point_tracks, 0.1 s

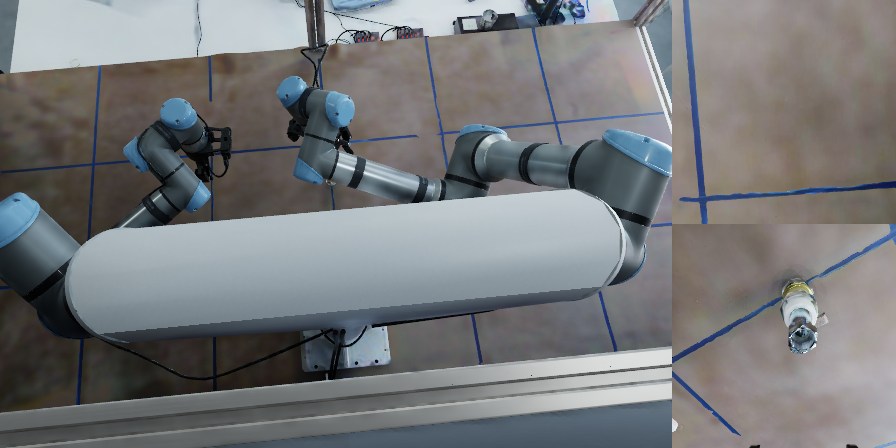R 26 -184 1407, 44 45 78, 43 -87 26, 60. L -374 -171 1431, 1 29 96, 2 96 -30, 75. Camera 1499, -1 -30 -95
0: (326.3, 136.6, 1.314)
1: (339.3, 172.4, 1.396)
2: (350.8, 149.5, 1.417)
10: (198.8, 148.5, 1.316)
11: (209.2, 181.3, 1.417)
12: (211.1, 151.9, 1.445)

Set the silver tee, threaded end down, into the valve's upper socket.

0: (328.2, 136.4, 1.310)
1: (341.1, 172.3, 1.393)
2: (352.6, 149.5, 1.414)
10: (198.9, 148.6, 1.316)
11: (209.3, 181.3, 1.417)
12: (211.2, 151.9, 1.445)
